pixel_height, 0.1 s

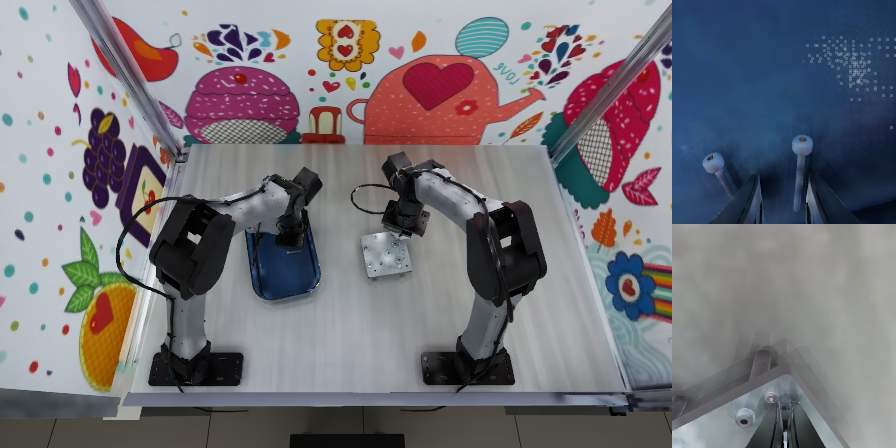R 171 848 408, -1 100 -3, 93 0 -37, 6. L -98 885 402, 2 100 0, 11 -1 99, 23. Camera 901, 1 89 46, 100 -1 0

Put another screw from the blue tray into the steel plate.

R399233051502500500494 L296239019502499500501
